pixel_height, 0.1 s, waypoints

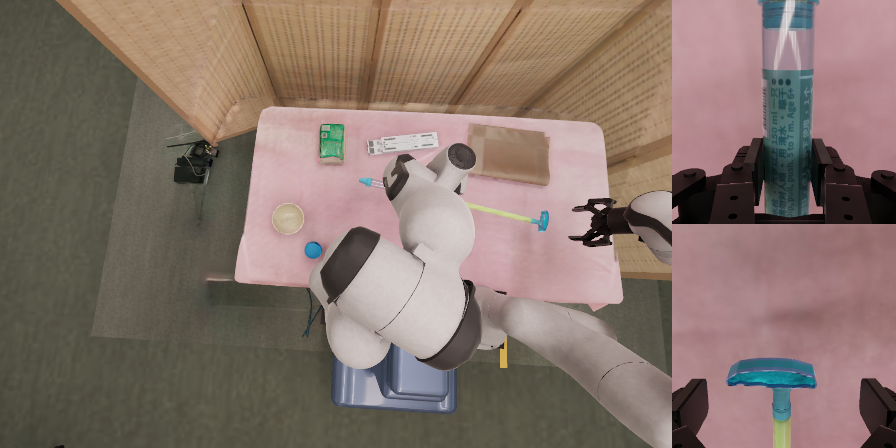R 765 854 119, -24 97 6, -24 0 -97, 85. L 286 912 238, -1 100 0, -24 0 -97, 25. Camera 1023, 0 99 14, 100 0 0

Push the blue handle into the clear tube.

R573223163500499500500 L417193114500500500475
